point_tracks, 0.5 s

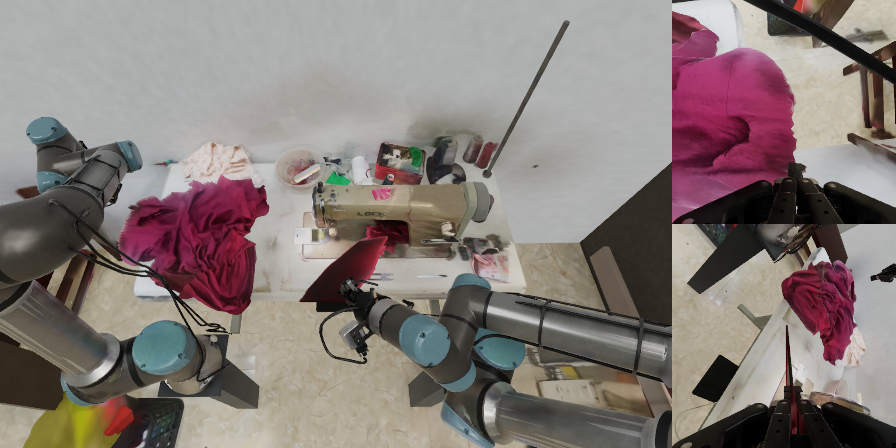R 19 167 894, -43 -10 89, -44 -84 -31, 3. L -688 -78 1150, -2 46 89, -99 -11 4, 0. Camera 1072, 0 -52 -86
0: (369.9, 308.6, 0.786)
1: (346.2, 297.2, 0.897)
2: (341.9, 289.6, 0.890)
10: (90.8, 176.4, 1.043)
11: (109.7, 198.2, 1.150)
12: (116.0, 198.9, 1.149)

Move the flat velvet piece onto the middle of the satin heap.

0: (370.0, 308.7, 0.786)
1: (345.9, 296.7, 0.897)
2: (342.3, 290.2, 0.891)
10: (80.0, 180.5, 1.071)
11: (100.3, 201.7, 1.178)
12: (106.3, 202.3, 1.177)
